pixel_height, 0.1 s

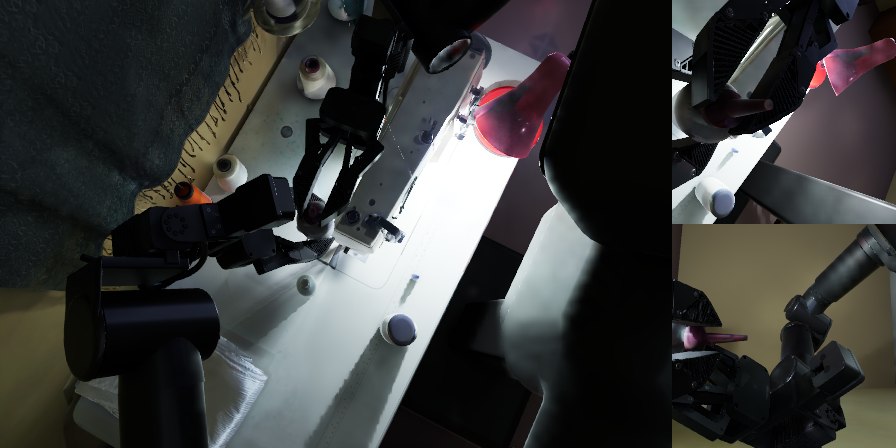R -27 611 129, -36 -13 -93, -93 0 36, 23. L -24 687 128, 64 74 20, 26 3 -97, 47. Camera 1000, 0 98 18, 100 0 0

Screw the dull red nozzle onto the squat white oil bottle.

R319213384501518497477 L320225313500481499454
